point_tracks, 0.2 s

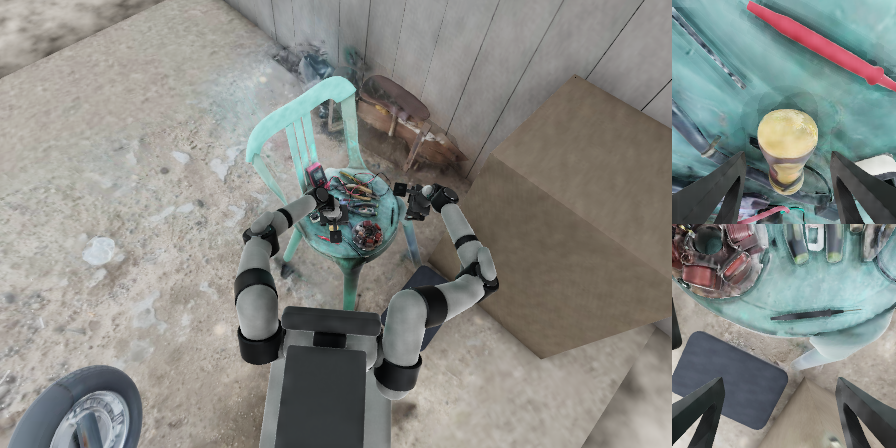R 261 -50 1381, -35 36 87, 24 -86 45, 69. L -10 -7 1463, -2 33 94, -100 6 -5, 53. Camera 1319, 2 -47 -88
0: (427.6, 195.7, 1.278)
1: (407.1, 220.6, 1.361)
2: (410.9, 199.5, 1.402)
10: (334.0, 210.5, 1.350)
11: (323.7, 222.8, 1.461)
12: (343.1, 221.5, 1.465)

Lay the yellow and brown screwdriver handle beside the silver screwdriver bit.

0: (427.6, 195.8, 1.278)
1: (407.0, 220.8, 1.361)
2: (410.9, 199.5, 1.402)
10: (334.1, 211.0, 1.354)
11: (323.7, 223.4, 1.466)
12: (343.4, 222.1, 1.469)
